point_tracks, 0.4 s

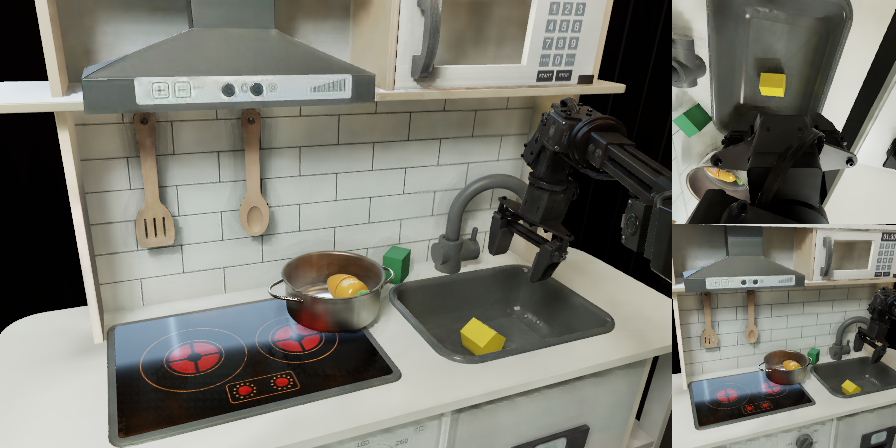R 207 37 618, -15 88 45, 52 46 -73, 50. Camera 416, 3 -92 -38
0: (554.6, 157.3, 0.564)
1: (496.8, 242.1, 0.643)
2: (544.1, 273.3, 0.592)

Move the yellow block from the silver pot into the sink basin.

done
